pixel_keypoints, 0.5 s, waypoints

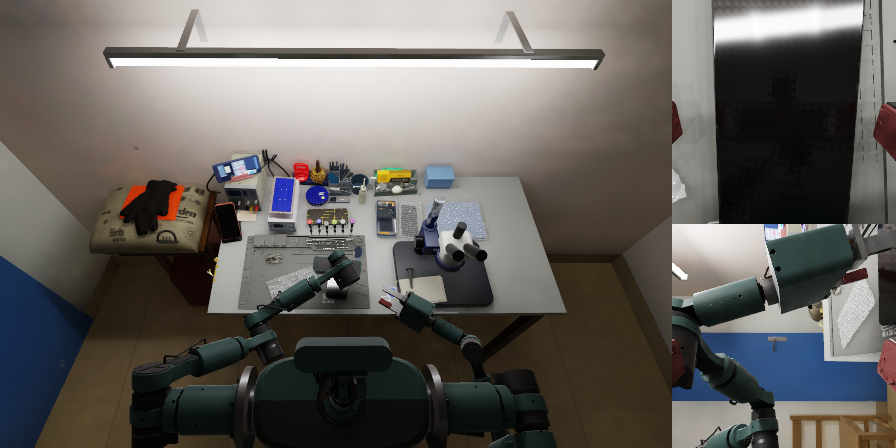R 151 222 1187, -85 -44 29, -1 55 83, 86. L 6 175 1368, 2 29 96, 99 10 -5, 86. Camera 1267, 1 -55 -83

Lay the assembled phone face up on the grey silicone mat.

R584637500551597500547617500 L483560434501573440470568441
